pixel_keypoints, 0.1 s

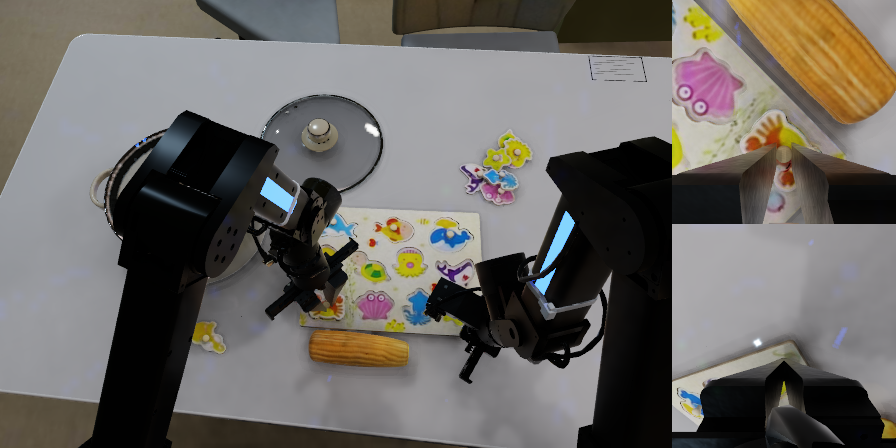R 220 159 836, -4 18 98, -53 83 -18, 0. L -15 129 857, 23 62 75, -76 60 -26, 11. Camera 850, -6 -46 -89

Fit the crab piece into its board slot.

R669662500646658499640674498 L470557504485625506495613503
